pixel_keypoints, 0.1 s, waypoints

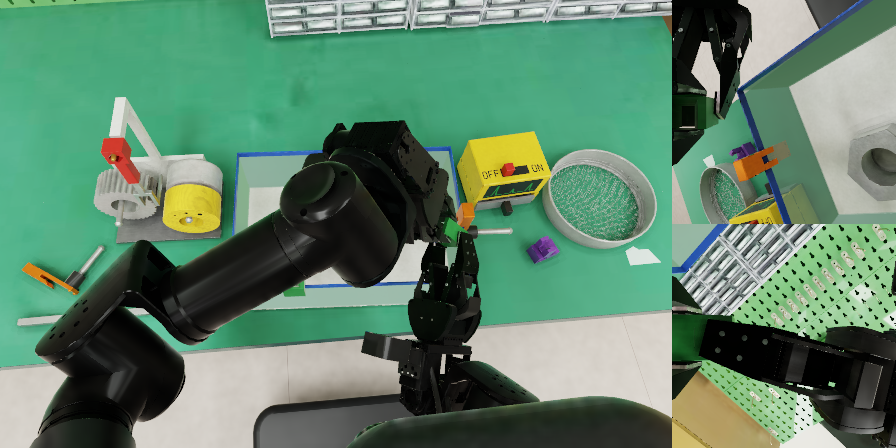R 167 25 695, 14 -98 13, 64 -1 -77, 34. L 147 5 675, 53 39 76, 30 -92 26, 24. Camera 862, 0 -42 -91

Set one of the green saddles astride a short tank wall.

R605651499595525509635526493 L569446500606495496602515505
